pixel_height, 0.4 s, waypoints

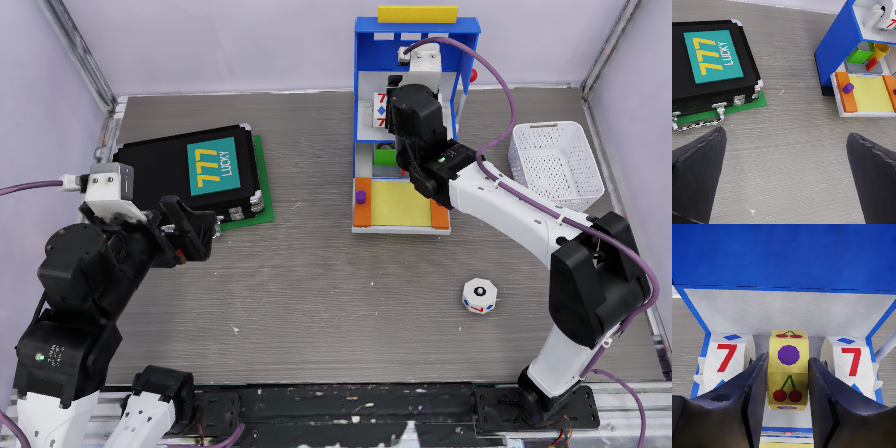R 109 698 644, 4 20 98, 100 -2 -4, 28. L -234 632 375, 21 24 95, 95 -28 -14, 89. Camera 970, -2 87 49, 100 2 0

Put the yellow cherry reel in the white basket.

R415116298501503501493 L179215338
